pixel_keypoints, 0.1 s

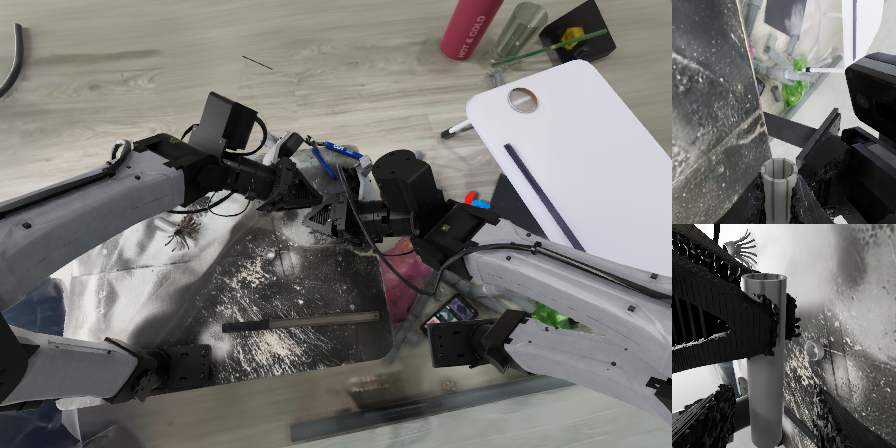R -34 0 517, -86 6 51, 51 30 81, 41. L -38 -42 528, 82 24 52, 57 -19 -80, 13. Camera 609, 4 -27 -96

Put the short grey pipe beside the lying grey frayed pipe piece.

R549491489473490487495507496 L409431499478462509472466489
